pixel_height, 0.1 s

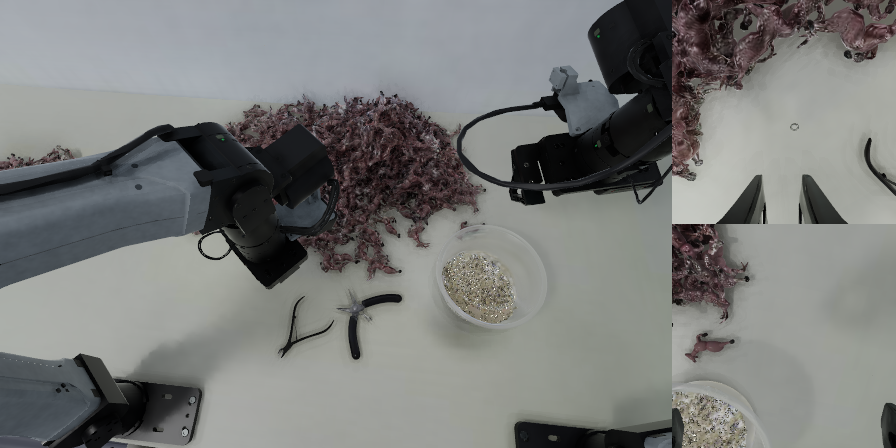R 258 415 230, 0 98 18, 99 -2 12, 97. L -112 498 159, -2 100 -1, 66 1 -75, 19. Camera 548, -4 91 40, 100 5 0

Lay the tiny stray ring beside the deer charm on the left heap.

R559188138502498502501 L280264050501498498499
